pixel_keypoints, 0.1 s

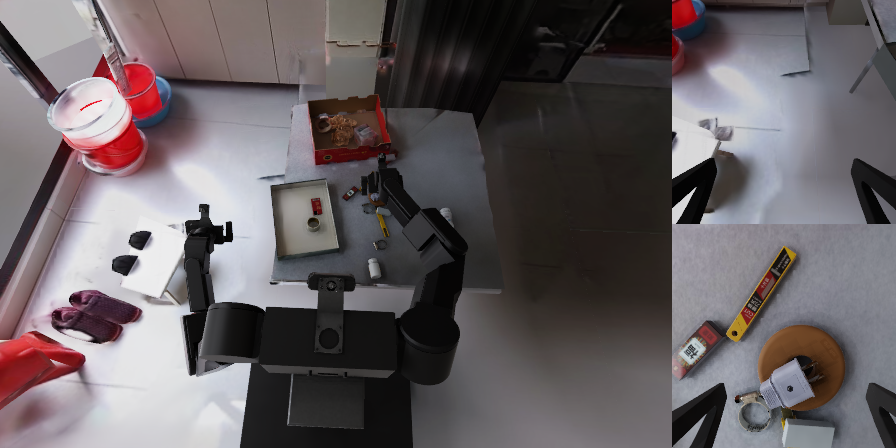R 160 -128 1412, -3 14 99, 100 -4 3, 99. L -407 -1 1302, 0 -40 92, 100 4 2, 99. Camera 1255, 1 -47 -88

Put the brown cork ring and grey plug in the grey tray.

R549436501525449501561448501 L369523500397500500364498500
